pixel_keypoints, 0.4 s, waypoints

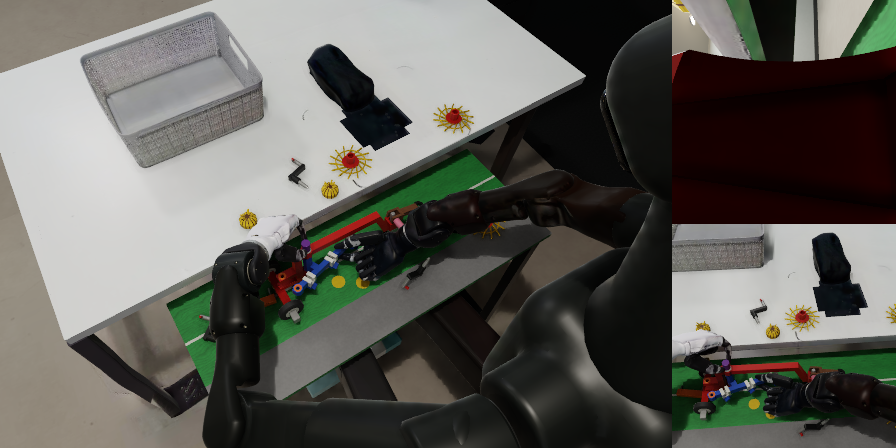R 1 56 1080, -100 0 -3, -3 56 83, 24, tips 1 89 167, -1 133 183, -14 93 121, -32 100 124, -51 106 119. L -60 45 1003, 48 43 76, 4 -88 48, 16, tips -4 103 162, -4 145 167, 12 111 112, 28 109 113, 48 110 110. Camera 882, 0 -55 -84

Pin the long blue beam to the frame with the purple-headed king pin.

R557540500502531499501549503t500500500i500499500 L434494502470527498469540506t500500500i500500500m500500500r500500500l500500500
